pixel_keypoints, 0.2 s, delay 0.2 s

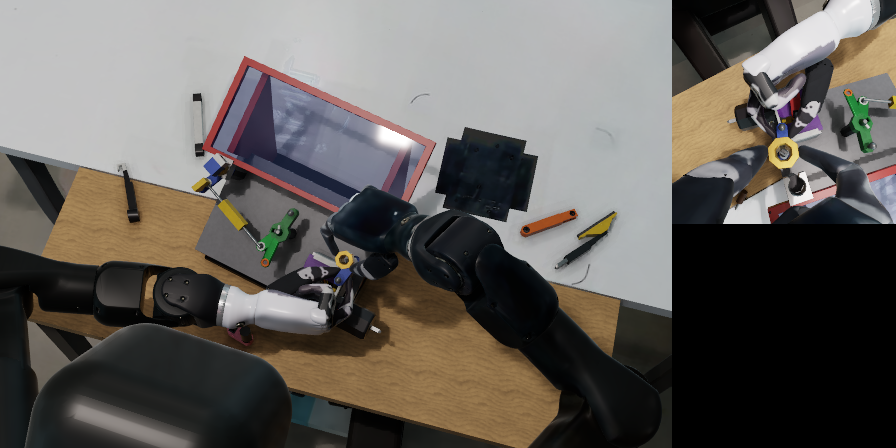R 9 45 1170, -23 46 86, -72 -67 16, 21, tips 1 90 168, 1 135 181, -12 97 120, -32 101 120, -51 103 119. L 12 71 1261, 64 -66 39, 76 62 -20, 12, tips -13 112 155, -13 152 160, 5 116 106, 20 117 104, 41 119 105. Camera 1315, 0 -41 -91

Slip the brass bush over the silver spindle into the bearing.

R552451495531528498519512495t500500500 L450673501513586503502572501t500500500i500500500m500500500
